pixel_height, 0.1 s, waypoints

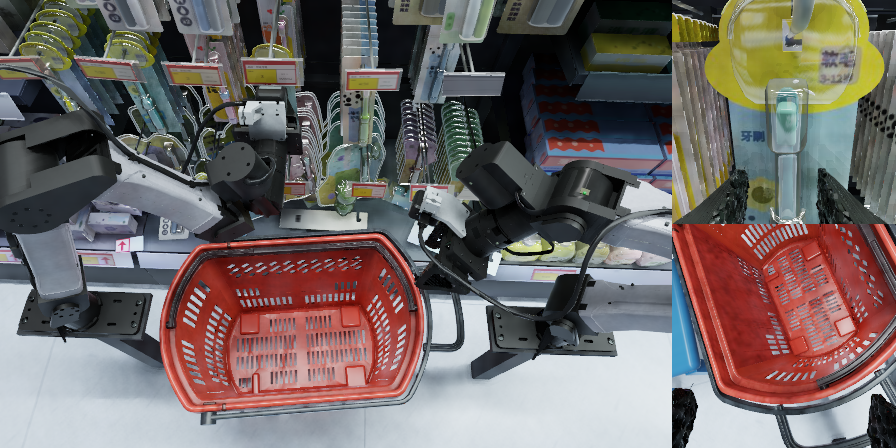R 149 654 261, -57 82 -7, 32 30 90, 82. L -91 579 516, 2 -9 100, 100 1 -2, 37. Camera 1222, 1 90 44, 100 -2 0

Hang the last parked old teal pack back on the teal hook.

R428262568500500500499 L275098638500503502501
